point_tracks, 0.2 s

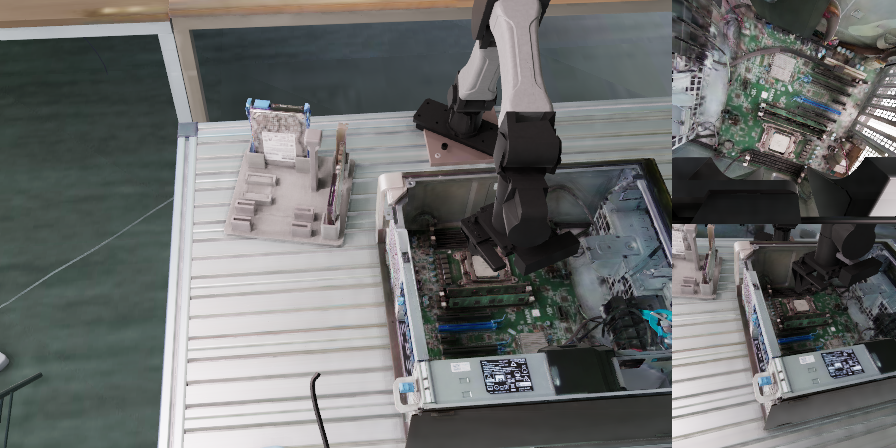R 249 27 1215, 6 66 75, -91 34 -23, 65. Camera 1119, 0 -59 -80
0: (497.5, 189.0, 1.126)
1: (512.4, 231.6, 1.225)
2: (467.1, 249.9, 1.205)

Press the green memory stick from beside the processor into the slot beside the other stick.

done
